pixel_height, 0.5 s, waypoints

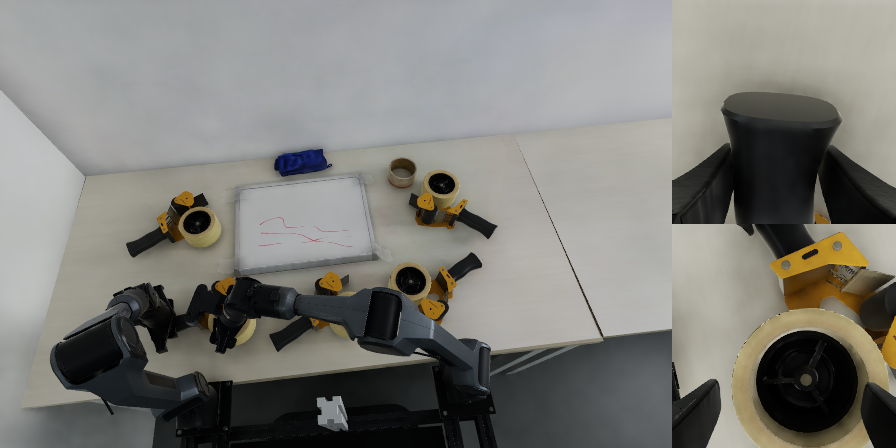R -270 886 253, -39 92 7, 20 1 98, 82. L -437 970 263, 0 100 -1, -27 1 96, 47. Camera 1001, -2 87 50, 100 2 0

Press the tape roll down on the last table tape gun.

R230316115499503494501 L171326031500500500456
